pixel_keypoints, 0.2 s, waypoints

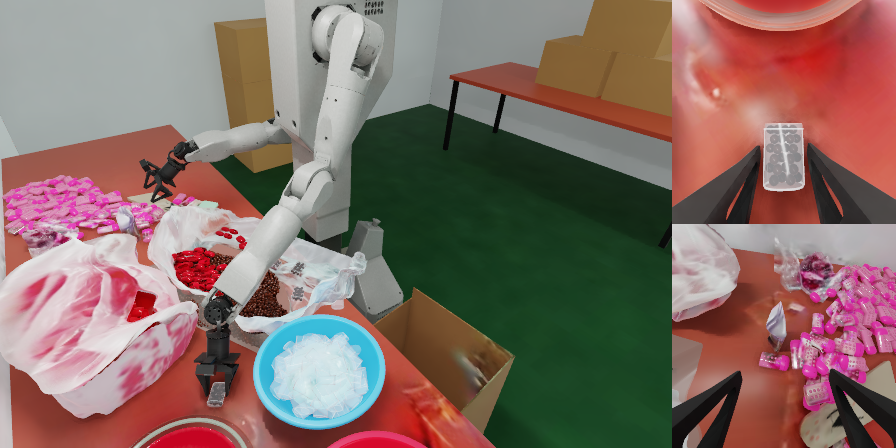R -711 -119 1547, -69 72 9, -55 -60 59, 89. L -307 433 1045, -2 100 0, -100 -2 1, 48. Base. Camera 967, 0 -83 -56

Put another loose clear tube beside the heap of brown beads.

L384680501368749501397750500 B500500500
